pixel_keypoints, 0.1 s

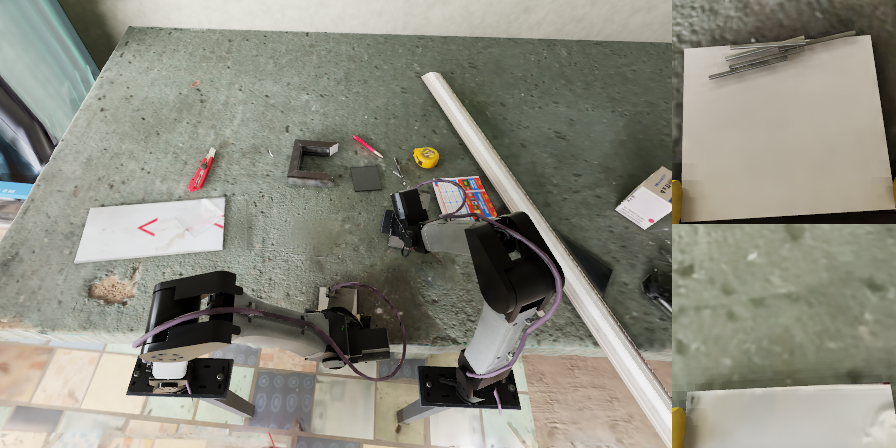R 199 1 975, 15 -12 98, 97 20 -12, 90. L 3 217 831, 3 -9 100, 99 10 -2, 90. Camera 835, 2 -53 -84

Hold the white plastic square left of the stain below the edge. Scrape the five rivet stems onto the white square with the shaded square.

R575511501556495500591506501 L501671499523642499482636499
